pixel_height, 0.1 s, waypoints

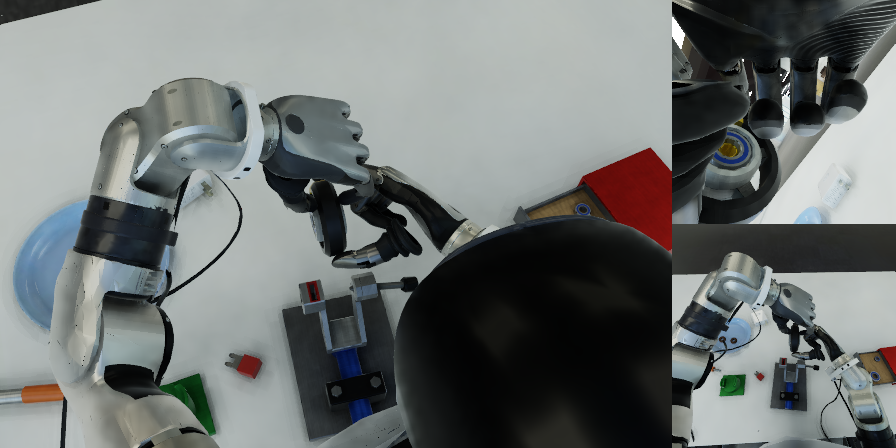R 0 553 322, -96 20 -20, 24 20 -95, 70, tips -13 -50 139, -15 -136 134, 5 -76 88, 19 -80 85, 30 -85 75. L -7 511 321, 0 100 -1, 96 0 26, 19, tips -1 79 134, -3 112 133, 7 79 84, 22 81 85, 36 82 77. Camera 714, 0 86 50, 100 0 0

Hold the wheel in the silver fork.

R336224162499500501513t498505500i497494498l500500500 L328202203500501500481r500500500
